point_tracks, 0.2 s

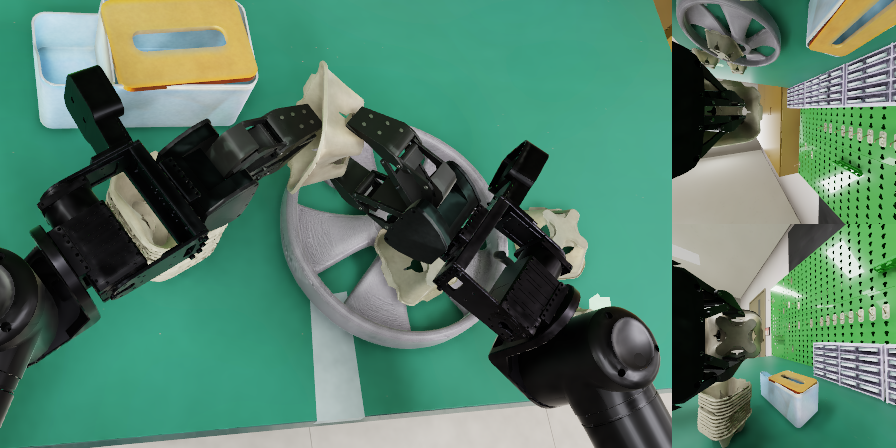R 9 -78 774, -77 -64 0, -34 40 85, 62. L -32 -88 765, 72 -47 51, 33 -41 -85, 14. Camera 887, 33 -41 -85
0: (446.2, 222.4, 0.775)
1: (361.6, 116.1, 0.740)
2: (330.4, 160.1, 0.809)
10: (193.9, 186.0, 0.705)
11: (306.6, 117.0, 0.751)
12: (295.5, 136.0, 0.780)

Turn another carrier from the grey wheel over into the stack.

0: (446.1, 222.6, 0.775)
1: (358.5, 120.6, 0.746)
2: (333.1, 156.3, 0.803)
10: (215.4, 185.4, 0.709)
11: (333.1, 110.2, 0.742)
12: (311.1, 145.1, 0.796)
